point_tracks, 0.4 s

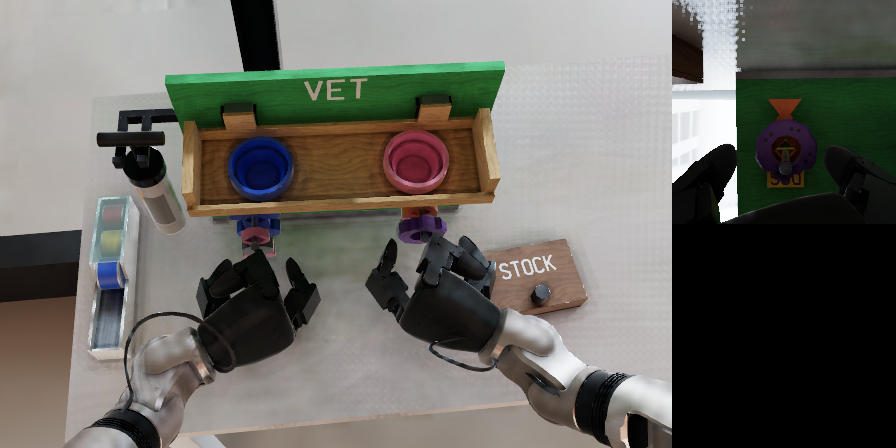R 96 25 754, -5 -72 70, -100 4 -3, 66, tips -15 43 130, -17 119 128, -47 42 59. L -83 50 771, -6 -66 75, 100 -2 6, 57, tips 11 51 126, 12 118 134, 45 42 55. Camera 776, 0 -44 -90
0: (443.0, 340.9, 0.671)
1: (465.2, 246.0, 0.756)
2: (385.4, 249.3, 0.753)
3: (-0.015, 0.043, 0.130)
4: (-0.017, 0.119, 0.128)
5: (-0.047, 0.042, 0.059)
10: (257.6, 358.5, 0.681)
11: (295.3, 269.1, 0.773)
12: (224.7, 270.9, 0.769)
13: (0.011, 0.051, 0.126)
14: (0.012, 0.118, 0.134)
15: (0.045, 0.042, 0.055)

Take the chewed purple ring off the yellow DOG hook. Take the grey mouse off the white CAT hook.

0: (438.9, 340.1, 0.674)
1: (461.6, 244.4, 0.759)
2: (376.2, 249.9, 0.755)
3: (-0.015, 0.044, 0.130)
10: (255.3, 349.7, 0.683)
11: (291.1, 261.2, 0.775)
12: (223.8, 263.9, 0.771)
13: (0.011, 0.050, 0.126)
14: (0.012, 0.119, 0.134)
